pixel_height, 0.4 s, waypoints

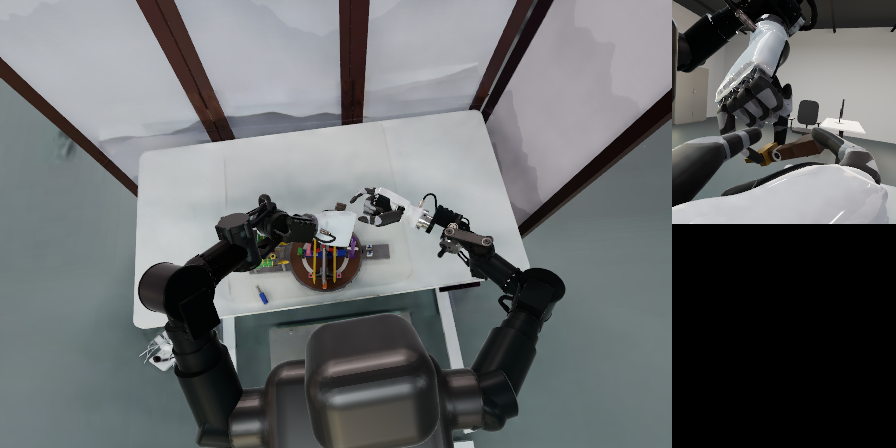R 39 935 395, -86 -31 -42, -41 -10 91, 39, tips -32 126 186, -37 179 193, -34 130 137, -57 133 135, -75 133 133. L -22 973 352, -21 94 25, 92 28 -27, 28, tips 48 128 182, 54 171 190, 48 129 136, 70 130 131, 89 132 128. Camera 1244, -1 93 36, 100 2 0

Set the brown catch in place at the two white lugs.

R355207319530493487498t500500500 L333232270500500500472t500499500r500500500
